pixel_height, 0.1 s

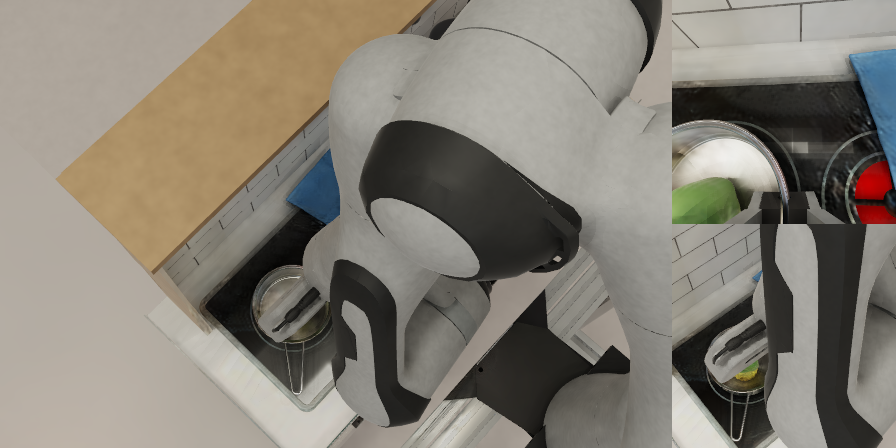R -21 1009 249, -25 96 10, 68 10 73, 4. Camera 1036, 0 95 30, 100 0 0

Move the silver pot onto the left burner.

R318277027500500500513
